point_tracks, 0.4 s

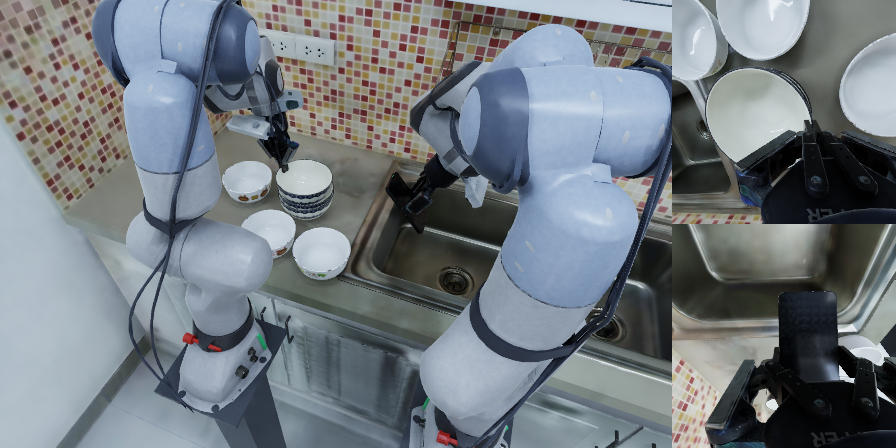R 179 -54 1096, -45 49 75, -37 66 -65, 74. L -144 -156 1223, 14 78 61, -79 -29 54, 5. Camera 903, -1 -69 -73
0: (438.7, 174.3, 1.006)
1: (413.4, 190.6, 1.126)
2: (403.4, 214.6, 1.065)
10: (274.1, 127.6, 1.150)
11: (280.6, 166.4, 1.230)
12: (287.1, 168.4, 1.216)

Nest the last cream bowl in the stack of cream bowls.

0: (408.6, 174.0, 1.047)
1: (383.6, 192.3, 1.155)
2: (377.1, 205.9, 1.120)
10: (274.9, 132.7, 1.159)
11: (278.4, 168.9, 1.250)
12: (293.4, 173.4, 1.218)
